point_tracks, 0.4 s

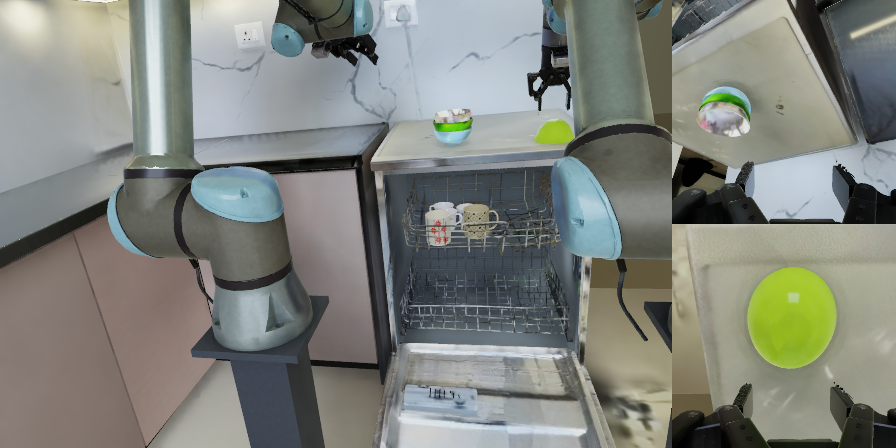R 598 -324 1300, 18 81 55, -96 3 28, 66. L 77 -439 1269, 60 33 73, -73 -15 67, 66. Camera -329, -12 -93 -34
0: (556.7, 62.6, 1.234)
1: (570.5, 104.8, 1.288)
2: (536.5, 107.8, 1.312)
10: (338.1, 32.2, 1.181)
11: (352.5, 61.6, 1.298)
12: (377.3, 59.1, 1.240)

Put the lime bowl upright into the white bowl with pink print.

0: (554.5, 83.7, 1.256)
1: (568.3, 124.3, 1.310)
2: (534.9, 127.0, 1.334)
10: (338.2, 32.3, 1.181)
11: (352.7, 61.6, 1.297)
12: (377.4, 59.1, 1.240)
